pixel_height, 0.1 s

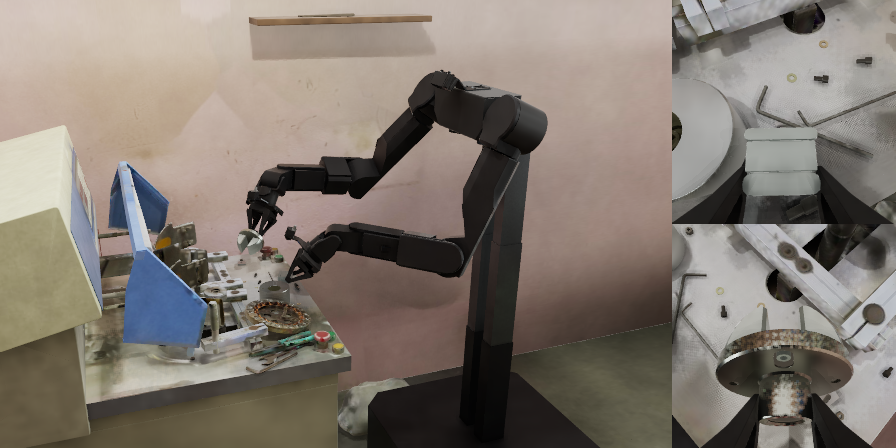R -238 725 1907, -30 80 -52, -91 -7 41, 30. L -125 787 1743, -72 69 6, 9 0 100, 42. Camera 834, 0 34 94, 100 0 0

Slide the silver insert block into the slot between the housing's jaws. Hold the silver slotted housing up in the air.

R257225137492492519470 L289264080501504504458
